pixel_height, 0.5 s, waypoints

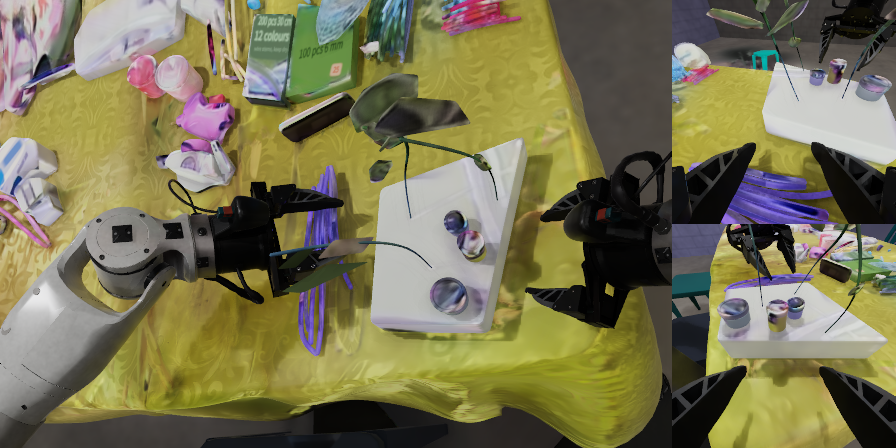R -18 644 198, -73 65 22, 29 0 96, 81. L -258 646 267, 80 56 21, 25 -1 -97, 61. Camera 704, -35 86 36, 93 37 0

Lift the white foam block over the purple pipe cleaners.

R552256067501500500501 L330223068501500500521
